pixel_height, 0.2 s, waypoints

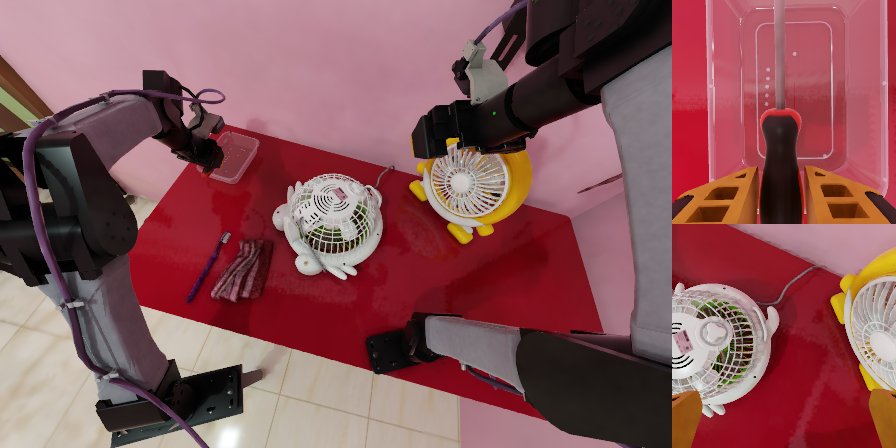R 212 259 305, -11 88 47, 98 1 21, 93. L -283 501 462, 11 90 42, 96 1 -28, 21. Camera 568, 9 87 49, 99 -10 0

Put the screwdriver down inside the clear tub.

R448146308 L219146073504500497479
